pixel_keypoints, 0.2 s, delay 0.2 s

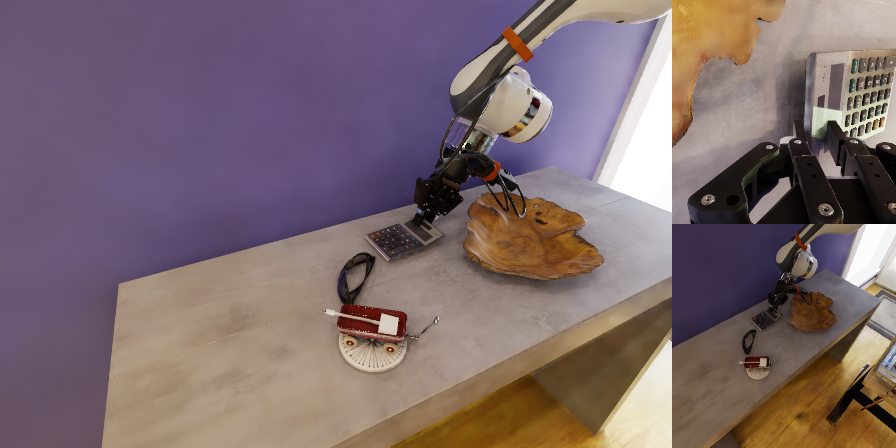R 194 -6 789, -43 85 29, -80 -21 -56, 24. Camera 453, -3 -84 -54

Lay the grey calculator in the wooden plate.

R616415490591489482585487499
